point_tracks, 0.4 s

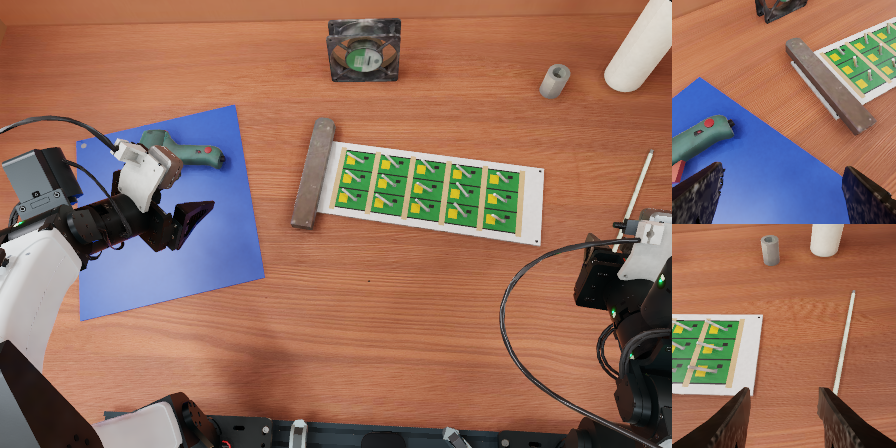R 346 26 623, 17 -58 80, 98 14 -11, 41. L -208 -45 697, 58 -35 74, 73 62 -28, 70. Camera 748, -8 -37 -93
0: (639.5, 313.3, 0.527)
1: (583.8, 241.3, 0.626)
2: (634.2, 248.5, 0.620)
10: (112.4, 221.1, 0.608)
11: (210.6, 211.2, 0.684)
12: (169.3, 173.3, 0.710)

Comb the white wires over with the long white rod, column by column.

0: (656.3, 288.3, 0.526)
1: (601.2, 231.2, 0.634)
2: (649.5, 243.5, 0.627)
10: (99.8, 169.9, 0.622)
11: (191.5, 191.3, 0.711)
12: (164.9, 141.4, 0.729)
